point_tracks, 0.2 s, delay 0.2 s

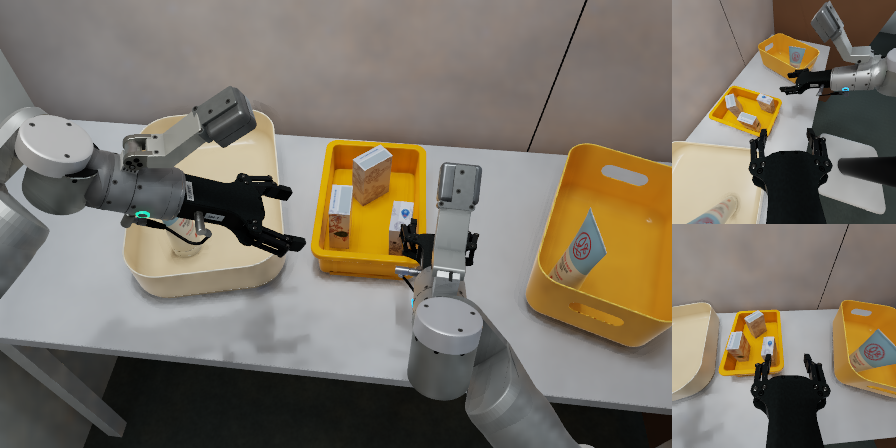R 140 8 723, 16 -42 89, 99 12 -12, 61. L -57 -8 639, 80 17 57, 25 77 -58, 72. Camera 761, -1 -60 -80
0: (439.8, 273.9, 0.616)
1: (408.7, 226.0, 0.728)
2: (468.5, 233.4, 0.719)
10: (193.8, 197.7, 0.570)
11: (296.9, 247.9, 0.612)
12: (281.8, 189.4, 0.665)

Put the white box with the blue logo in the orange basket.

0: (389.1, 287.1, 0.663)
1: (368.8, 240.3, 0.776)
2: (424.7, 249.1, 0.765)
10: (193.8, 197.7, 0.570)
11: (296.9, 248.0, 0.612)
12: (281.7, 189.2, 0.666)
